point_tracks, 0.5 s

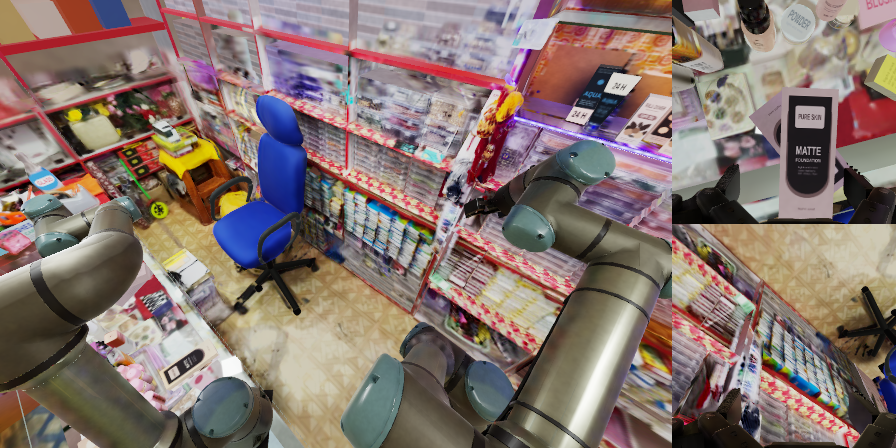R 402 -26 732, -2 24 97, -100 3 -3, 87. L -774 166 924, 0 68 73, -54 -61 57, 84. Camera 925, 1 -69 -73
0: (511.1, 200.1, 0.616)
1: (501.6, 213.8, 0.734)
2: (463.1, 214.9, 0.731)
10: (89.5, 250.7, 0.836)
11: (111.7, 261.4, 0.954)
12: (113.6, 283.0, 0.894)

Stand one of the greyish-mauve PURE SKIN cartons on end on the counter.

10: (85.7, 251.9, 0.853)
11: (108.2, 262.3, 0.970)
12: (109.5, 283.7, 0.910)
